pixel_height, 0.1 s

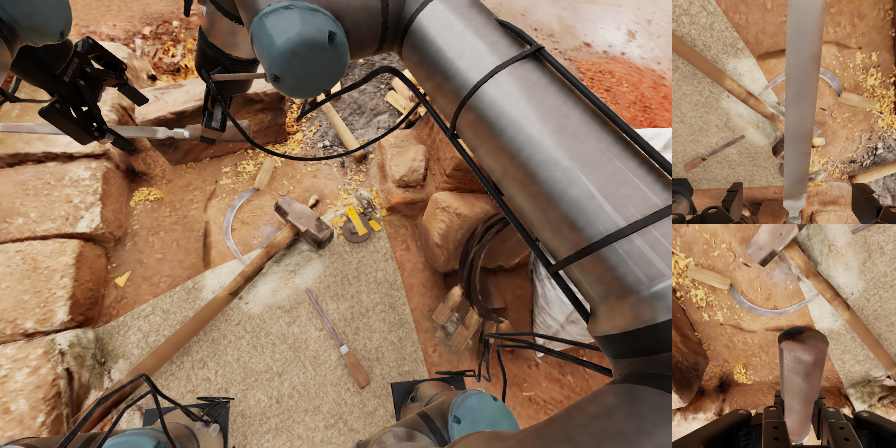R -177 405 371, -41 91 -3, 8 0 -100, 25. L -282 395 366, 47 88 1, -3 0 100, 87. Camera 844, 6 89 46, 100 -7 0

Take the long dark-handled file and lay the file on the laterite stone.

R205126449499500501476 L138125449
